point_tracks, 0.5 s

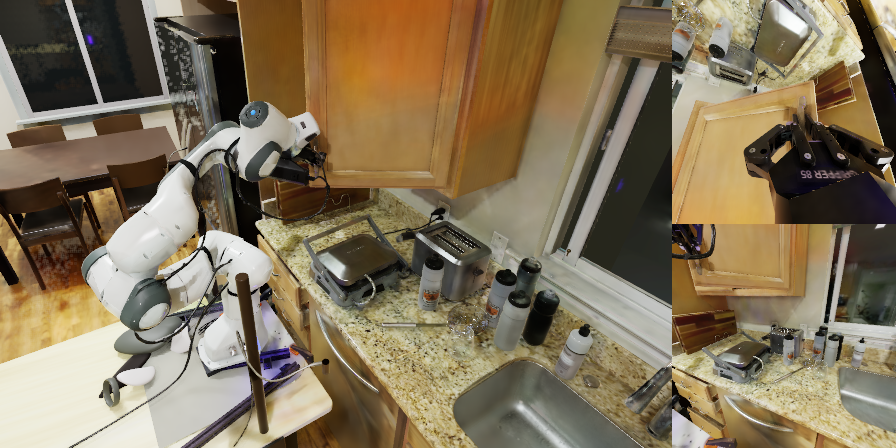R -60 -182 1189, 35 17 92, -89 -24 38, 15. Camera 1085, 0 -84 -54
0: (298.2, 148.9, 1.079)
1: (320.9, 164.0, 1.183)
2: (310.7, 161.9, 1.196)

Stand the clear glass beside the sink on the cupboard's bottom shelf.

0: (298.0, 148.4, 1.076)
1: (324.9, 164.3, 1.175)
2: (306.8, 160.4, 1.199)
